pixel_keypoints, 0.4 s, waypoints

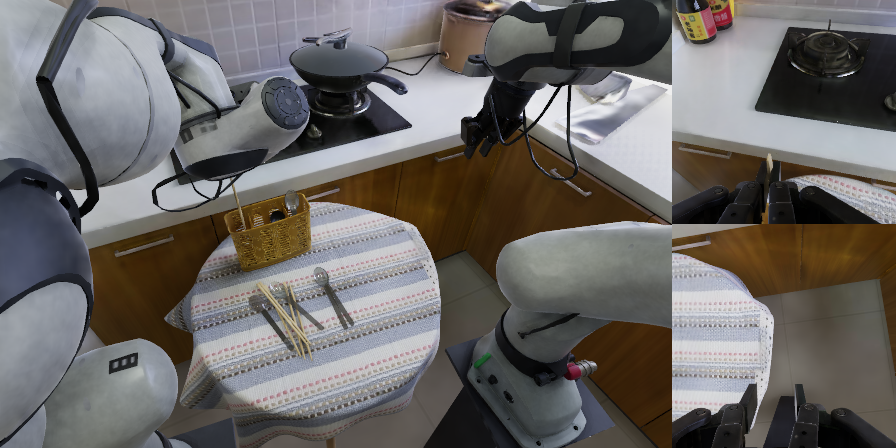R 301 -156 813, -12 59 80, 95 -18 27, 35. L -228 -133 789, -46 5 89, 80 -41 44, 5. Camera 791, 0 -68 -73

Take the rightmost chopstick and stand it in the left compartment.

R666321500630394501649389499 L409424551399436543392441546
